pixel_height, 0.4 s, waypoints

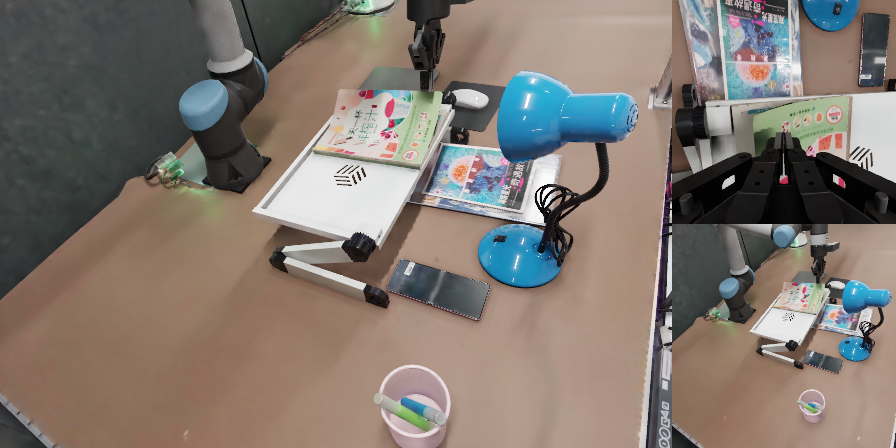R 99 404 725, -9 96 -26, -48 -27 -84, 1. Camera 634, -14 72 68, 98 19 0

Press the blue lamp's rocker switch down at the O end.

R475174116509502466499
